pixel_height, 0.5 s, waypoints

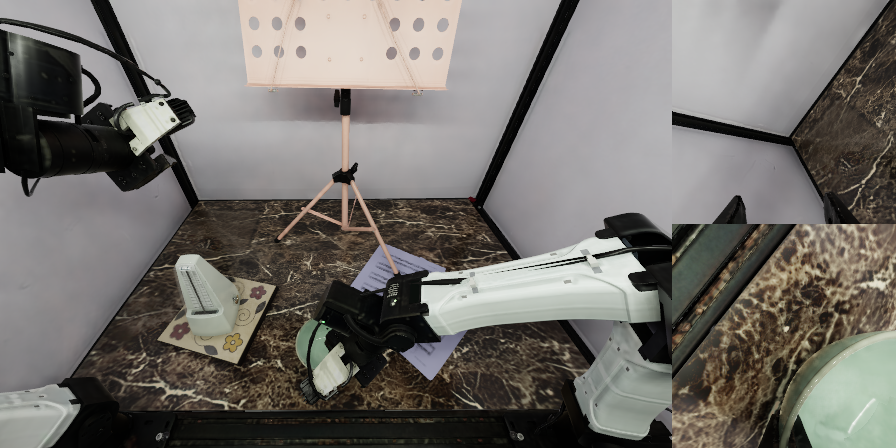R 2 527 192, -36 93 5, -61 -28 74, 7. L -303 174 404, 0 40 91, 52 78 -34, 44. Camera 580, -1 65 76, 100 1 0

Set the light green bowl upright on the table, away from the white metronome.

R358315147504516511493 L159150406500500500501
